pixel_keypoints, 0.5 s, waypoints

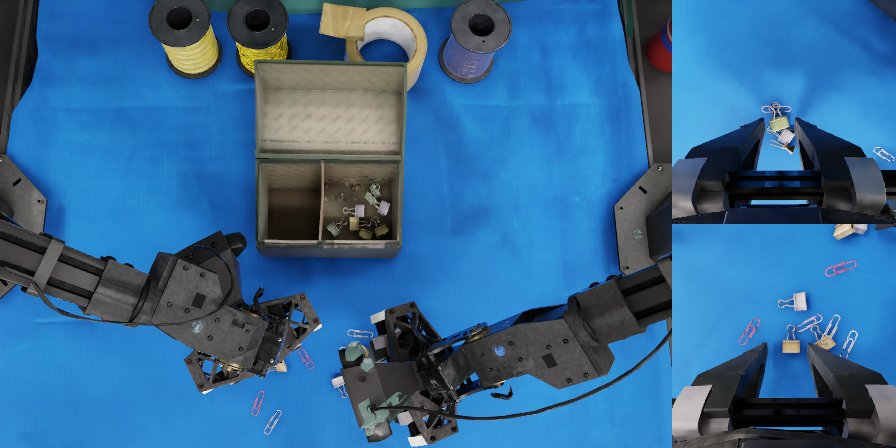R 53 193 736, -46 34 82, -30 -93 22, 33. L -95 150 744, -4 22 98, 87 -48 14, 27. Camera 781, 2 -23 -97

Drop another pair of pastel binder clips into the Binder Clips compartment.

R598712513550767512536699513 L416676511442664510406694509
